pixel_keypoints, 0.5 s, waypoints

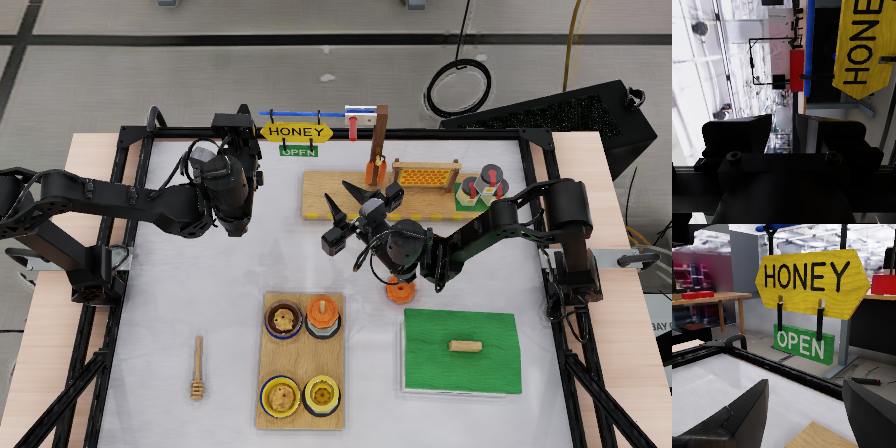R 3 -60 964, -64 -70 32, 77 -57 27, 39. L -154 -185 874, 2 -90 43, -3 43 90, 25. Camera 1000, 1 -43 -90

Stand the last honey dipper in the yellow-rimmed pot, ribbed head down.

R544520500489467499515439501 L412480517450422528456403537
